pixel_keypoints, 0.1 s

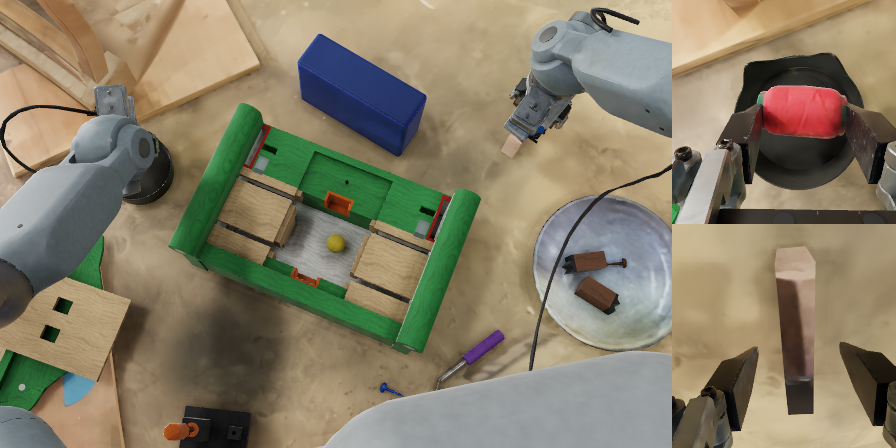R 350 -193 1227, 12 10 99, -80 -58 16, 55. L -353 -133 1192, -20 -13 97, 97 -12 19, 48. Camera 1221, 0 -27 -96

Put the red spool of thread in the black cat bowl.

R707310500714357500677320500 L287391513310387511276391512
